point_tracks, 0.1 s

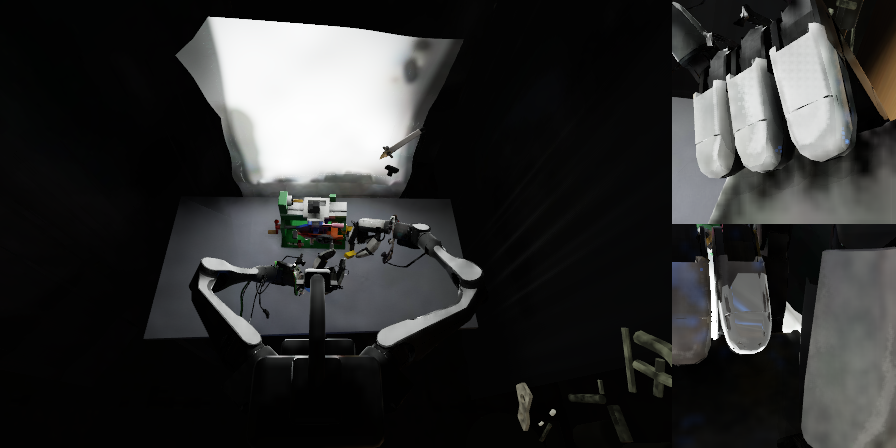R 66 98 1239, -74 60 -30, 66 56 -51, 17, tips 40 96 67, 43 52 72, 26 76 4, 40 74 -8, 53 73 -26. L 6 109 1165, 73 -62 29, 67 56 -49, 30, tips 36 -101 71, 36 -45 73, 20 -73 12, 33 -72 -2, 47 -71 -16. Camera 1301, 2 -51 -86
0: (378.9, 231.0, 1.275)
1: (351.1, 248.8, 1.248)
2: (358.4, 255.1, 1.229)
3: (0.040, 0.096, 0.067)
4: (0.043, 0.052, 0.072)
5: (0.026, 0.076, 0.004)
6: (0.040, 0.074, -0.008)
7: (0.053, 0.073, -0.026)
10: (310.6, 281.4, 1.131)
11: (343.0, 261.6, 1.153)
12: (332.9, 252.5, 1.177)
13: (0.036, -0.101, 0.071)
14: (0.036, -0.045, 0.073)
15: (0.020, -0.073, 0.012)
16: (0.033, -0.072, -0.002)
17: (0.047, -0.071, -0.016)

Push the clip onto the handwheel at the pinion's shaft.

0: (378.9, 231.0, 1.274)
1: (352.8, 250.2, 1.244)
2: (356.7, 253.6, 1.234)
3: (0.040, 0.096, 0.068)
10: (311.9, 281.5, 1.127)
11: (344.0, 261.4, 1.151)
12: (334.6, 253.1, 1.174)
13: (0.036, -0.102, 0.071)
14: (0.036, -0.044, 0.073)
